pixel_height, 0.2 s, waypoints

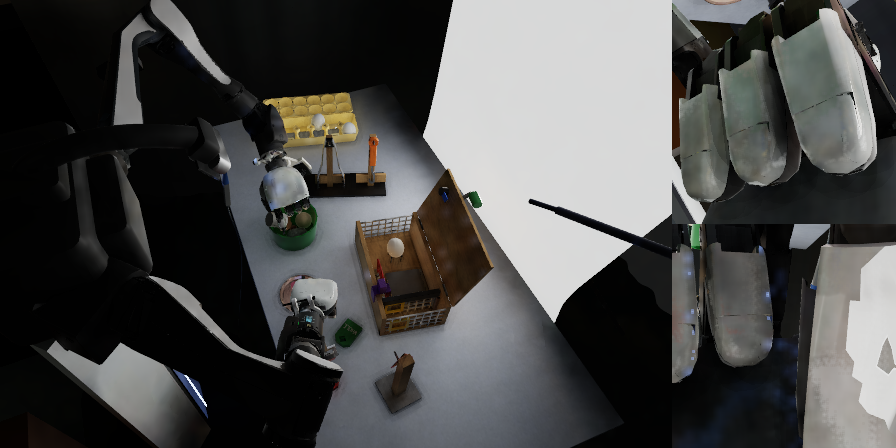R -71 985 466, -48 87 8, -21 -3 -98, 12, tips 34 90 67, 35 52 72, 22 72 5, 35 72 -11, 51 70 -24. L -140 942 721, -54 80 -27, 46 1 -89, 32, tips 37 -100 72, 37 -42 74, 19 -71 12, 34 -70 -2, 41 -78 -26. Camera 1023, 0 80 60, 100 0 0

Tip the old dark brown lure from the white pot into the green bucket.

R305327031500500500488t500500500i500500500r500500500 L279219080500500500483t500500500i500500500
